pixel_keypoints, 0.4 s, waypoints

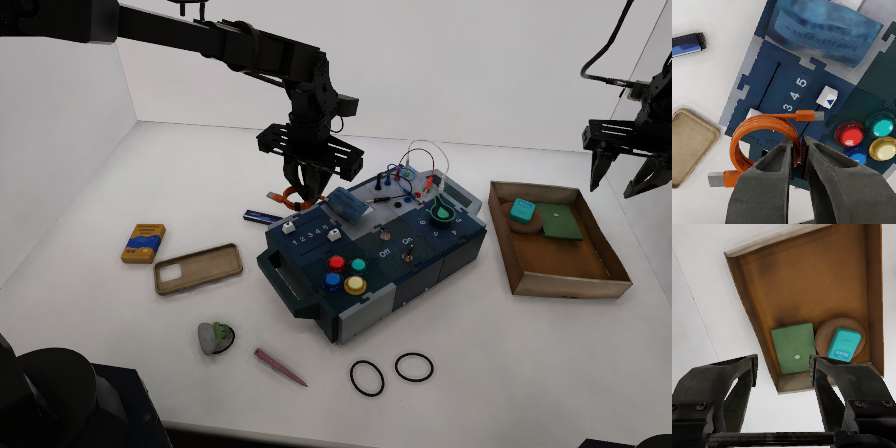R 432 -56 644, 2 63 78, -95 -23 21, 44. L -39 -42 624, 1 71 71, 86 36 -37, 4. Camera 586, 0 -69 -72

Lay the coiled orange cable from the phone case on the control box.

R817354500797453499749440501 L586370481578477483570466487
